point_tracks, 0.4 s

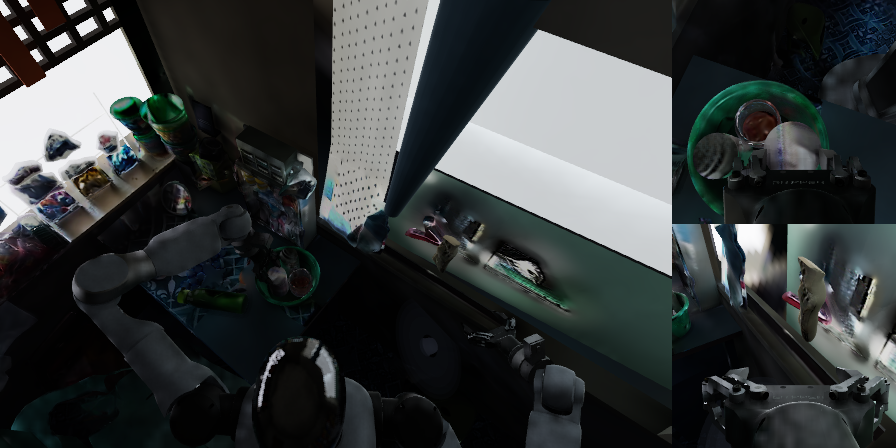R 411 271 1117, -29 -34 89, 94 -29 20, 102. L -201 176 1282, 30 59 75, -29 81 -51, 59. Camera 1375, 2 -53 -85
0: (504.4, 341.5, 1.009)
1: (458.0, 323.4, 1.105)
2: (493.9, 309.5, 1.129)
10: (260.1, 257.6, 1.192)
11: (271.8, 286.7, 1.262)
12: (280.6, 266.1, 1.302)

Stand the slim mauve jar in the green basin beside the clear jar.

10: (261.1, 260.3, 1.211)
11: (274.9, 283.4, 1.291)
12: (279.0, 273.6, 1.311)
